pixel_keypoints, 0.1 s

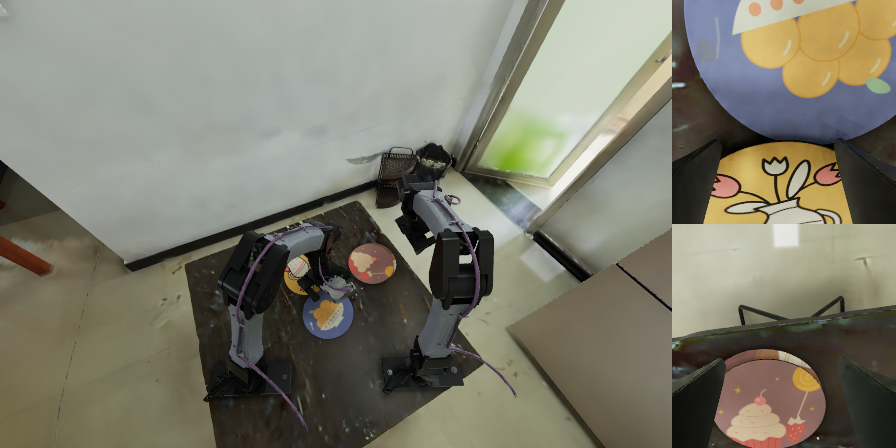R 253 56 871, 41 45 80, 34 73 -59, 85. L -46 209 862, 18 83 53, -78 45 -43, 85. Camera 827, 1 -62 -79

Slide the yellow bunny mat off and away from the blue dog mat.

R569501500567506503585546497 L478554500472610497501581500
